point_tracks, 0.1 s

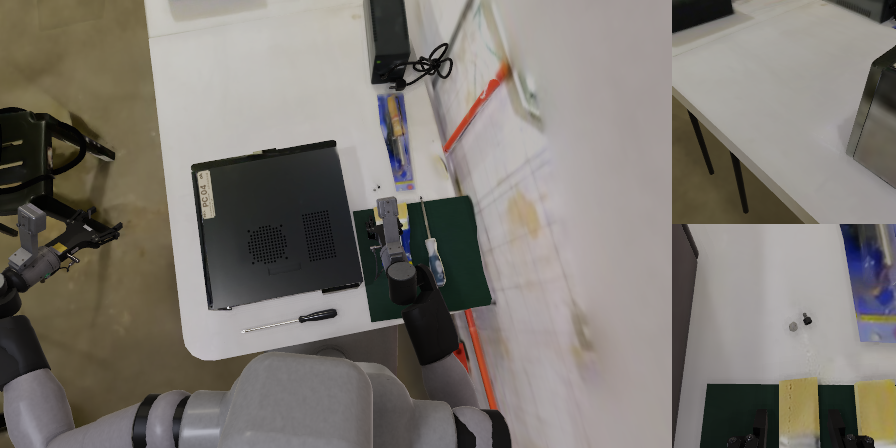R 118 -12 1162, -9 -52 85, 99 -13 3, 42. L -538 -10 1030, 43 -55 71, 85 50 -13, 70. Camera 1154, 0 -20 -98
0: (390.2, 245.4, 1.061)
1: (369.4, 221.1, 1.162)
2: (393.0, 217.9, 1.163)
10: (58.3, 250.4, 0.945)
11: (119.3, 229.5, 1.024)
12: (88.6, 209.9, 1.036)

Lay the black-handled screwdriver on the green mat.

0: (390.1, 245.1, 1.057)
1: (369.1, 220.8, 1.158)
2: (392.9, 217.5, 1.160)
10: (60.5, 253.0, 0.945)
11: (121.5, 232.5, 1.025)
12: (91.2, 212.3, 1.037)
